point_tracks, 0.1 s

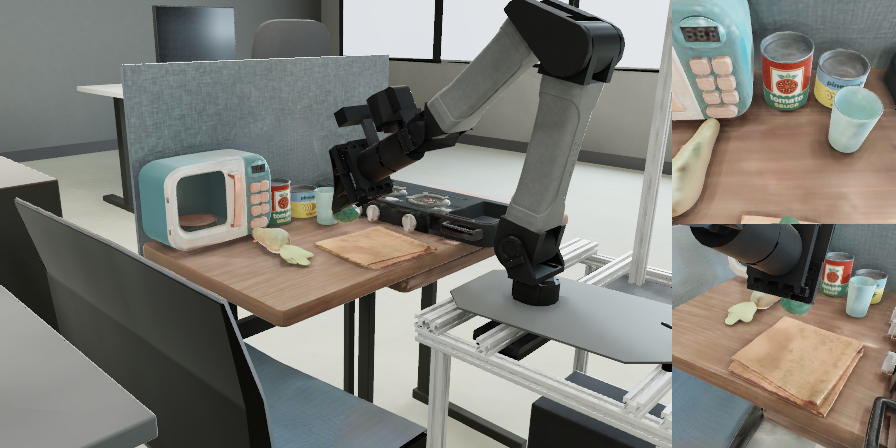R 19 -31 1132, -60 28 75, 73 -20 65, 46. Camera 379, 0 -96 -29
0: (391.1, 184.7, 1.041)
1: (333.3, 210.0, 1.110)
2: (359.7, 203.2, 1.153)

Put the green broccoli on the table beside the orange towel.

0: (389.5, 186.6, 1.029)
1: (332.1, 211.8, 1.100)
2: (357.3, 205.3, 1.140)
